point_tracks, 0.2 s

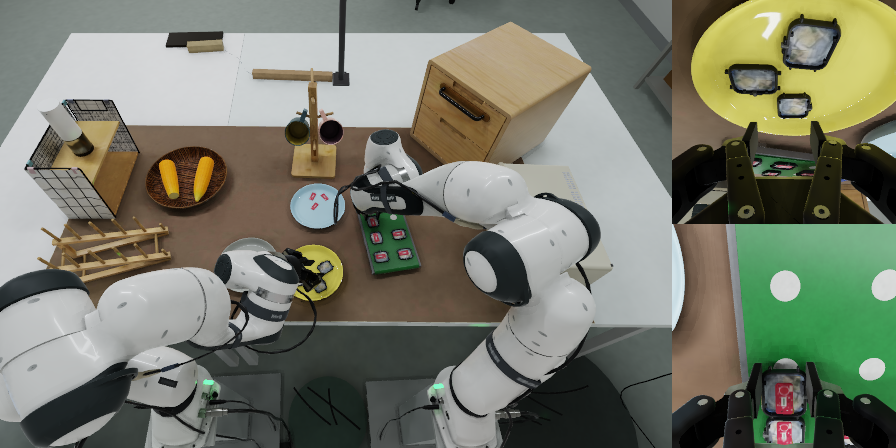R 116 -28 1189, -2 55 84, 99 -13 11, 37. L -59 132 1068, 53 10 84, -56 -71 43, 48. Camera 1037, 2 -53 -85
0: (376.0, 192.5, 1.088)
1: (363.1, 216.6, 1.186)
2: (380.3, 214.4, 1.192)
10: (289.4, 269.5, 0.967)
11: (309.4, 260.6, 1.083)
12: (321.9, 278.4, 1.054)

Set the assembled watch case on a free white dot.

0: (374.9, 191.2, 1.099)
1: (368.1, 214.1, 1.200)
2: (374.1, 213.2, 1.202)
10: (293.1, 270.5, 0.974)
11: (312.4, 262.0, 1.090)
12: (325.0, 279.7, 1.060)
